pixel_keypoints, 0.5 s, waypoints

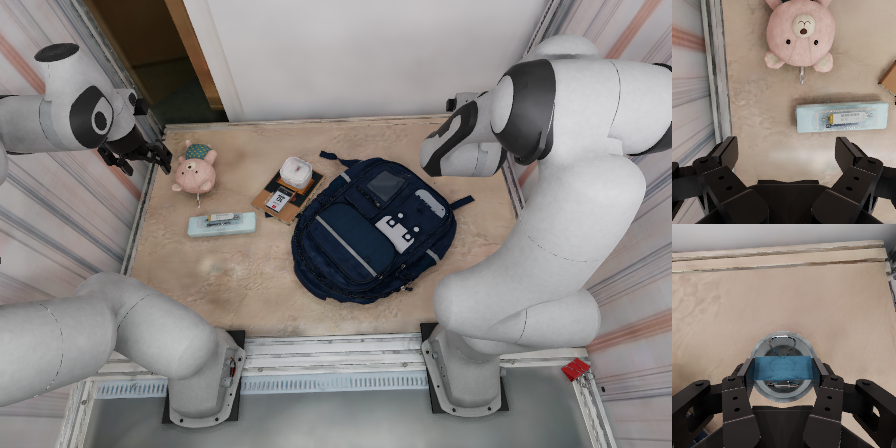R 336 -237 1090, 4 2 100, 100 3 -4, 49. L -458 -129 902, 2 48 88, 100 -4 -1, 85. Camera 951, -2 -48 -88

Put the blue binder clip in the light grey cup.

R624363507607379506618379507 L289371500337420500291421500
